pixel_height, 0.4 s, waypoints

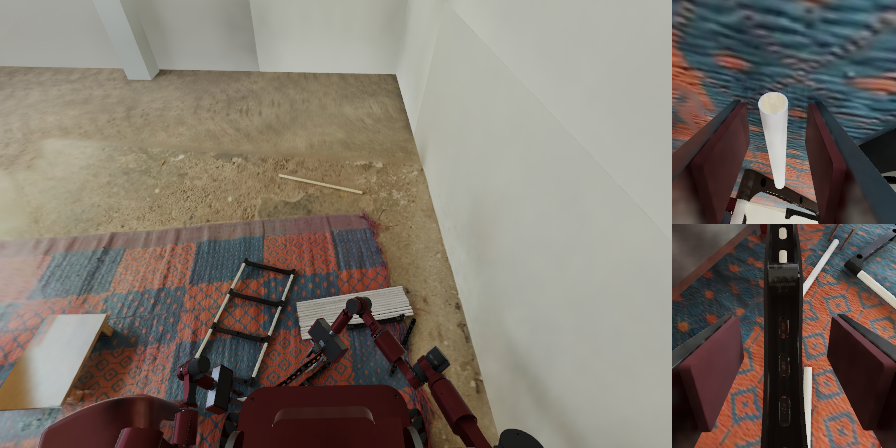R -57 1257 445, -52 74 -42, -63 0 78, 44. L -364 1440 354, 52 85 -8, -12 17 98, 29. Camera 1460, 2 73 69, 100 -3 0

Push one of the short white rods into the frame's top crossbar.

R313360201501500500456 L239398019500500500471
